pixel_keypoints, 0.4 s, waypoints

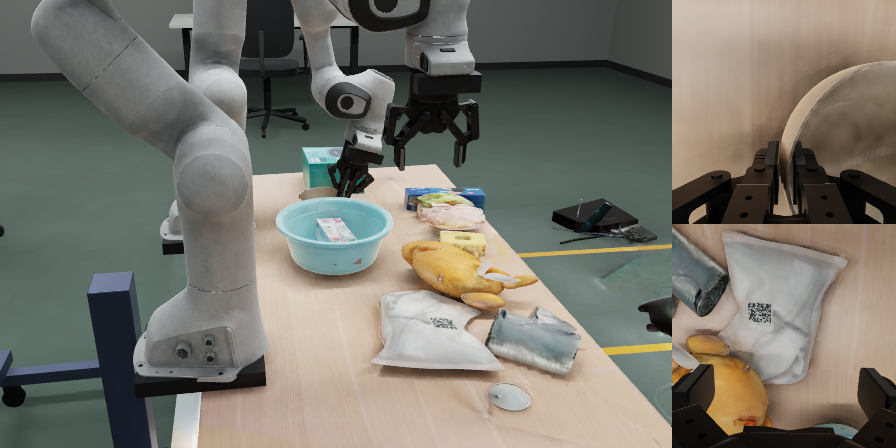R 148 -95 1003, 1 90 43, -99 7 -12, 85. L 17 -67 1648, -29 89 35, -94 -20 -27, 7. Camera 658, 1 -91 -41

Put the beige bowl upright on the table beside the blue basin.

L520398501498459498516465502
